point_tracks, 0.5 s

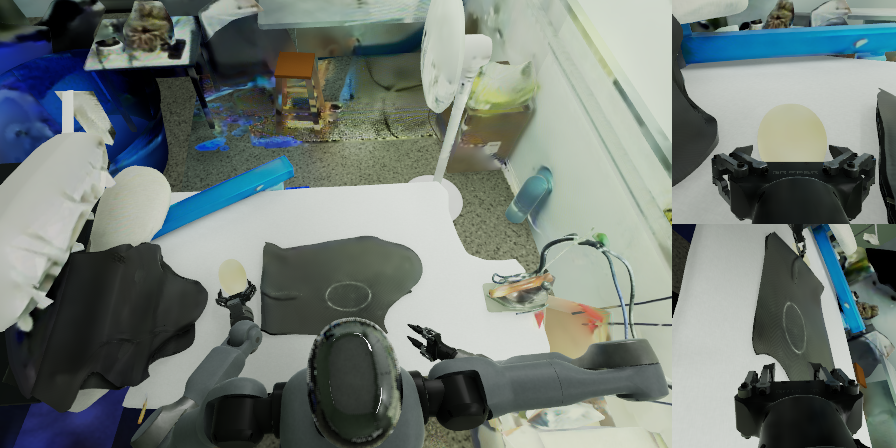R 239 351 1305, -61 -25 75, -3 -94 -34, 44. L -383 225 1508, -33 -43 84, 93 -32 20, 101. Camera 1412, -1 -51 -86
0: (439.5, 350.1, 1.215)
1: (409.5, 340.3, 1.316)
2: (410.0, 323.7, 1.294)
10: (238.0, 303.2, 1.407)
11: (249.6, 278.4, 1.520)
12: (218.2, 289.7, 1.496)

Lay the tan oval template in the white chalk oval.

0: (439.5, 350.2, 1.215)
1: (409.4, 340.5, 1.316)
2: (410.0, 323.8, 1.294)
10: (238.8, 303.3, 1.416)
11: (250.3, 278.6, 1.529)
12: (218.9, 290.0, 1.505)
